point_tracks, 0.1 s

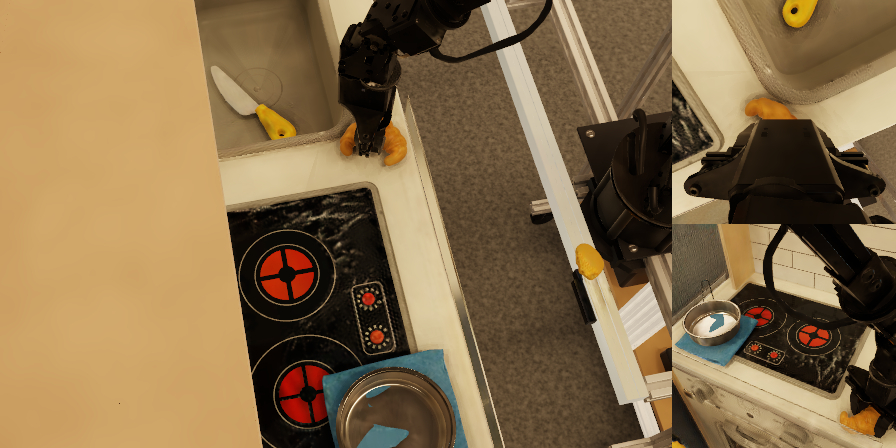R 39 -95 791, -1 41 91, 26 -88 40, 30. Camera 700, 0 -41 -91
0: (382.8, 56.0, 0.682)
1: (368.9, 149.4, 0.781)
2: (380.8, 107.9, 0.801)

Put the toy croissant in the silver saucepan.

0: (382.4, 41.4, 0.666)
1: (373.5, 126.7, 0.771)
2: (378.5, 109.8, 0.779)
